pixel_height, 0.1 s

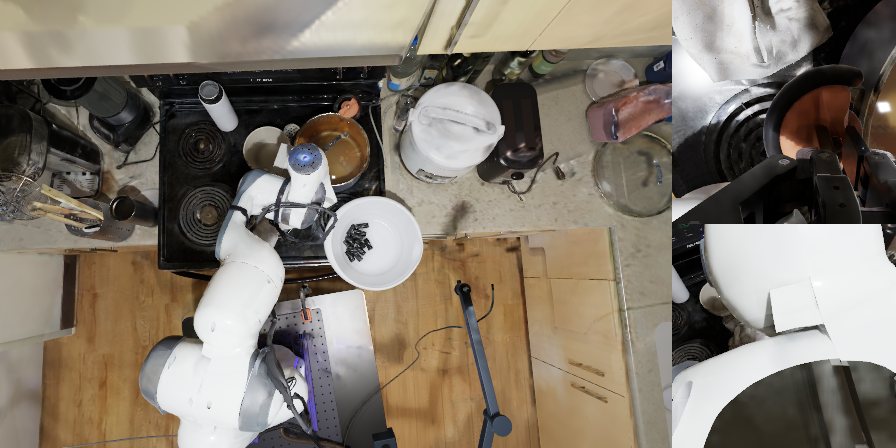R -59 1093 233, 1 100 3, 33 -3 94, 13. Camera 1250, 0 99 12, 100 0 0

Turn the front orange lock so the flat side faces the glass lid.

R316189157501499500521
